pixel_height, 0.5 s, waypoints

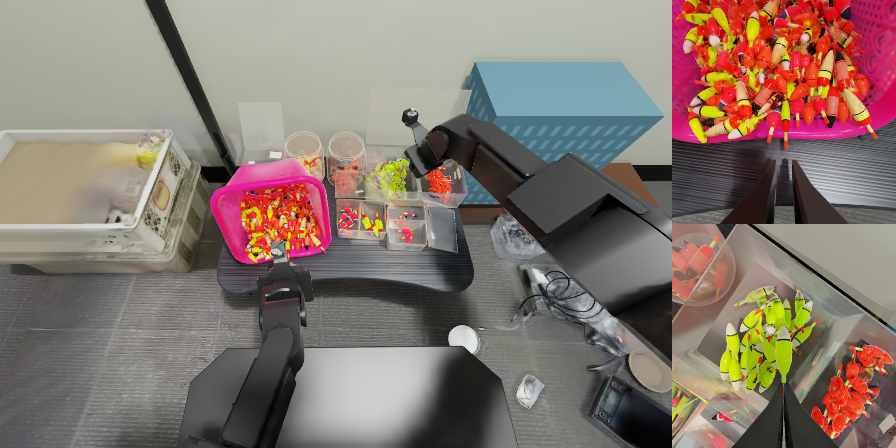R 190 561 481, -19 93 32, 84 -1 54, 0. L -104 618 244, -11 63 77, 99 0 14, 12. Base. Camera 656, 0 87 50, 100 0 0

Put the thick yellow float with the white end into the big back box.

R410169074499503501499 L286266039501500501501
